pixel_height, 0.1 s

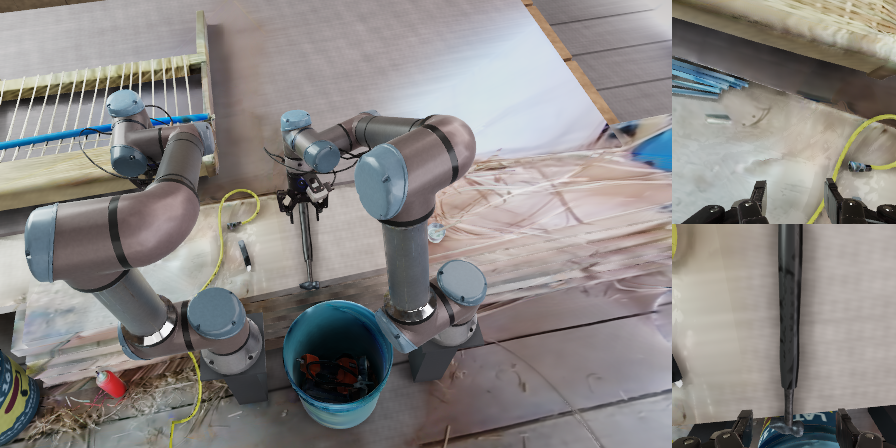R -88 1207 814, 4 94 -34, 99 0 11, 68. L -474 1113 858, 0 100 0, 88 0 48, 49. Camera 1363, 0 83 55, 100 0 0

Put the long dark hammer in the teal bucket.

R306224133490500500501 L163187250500500500501
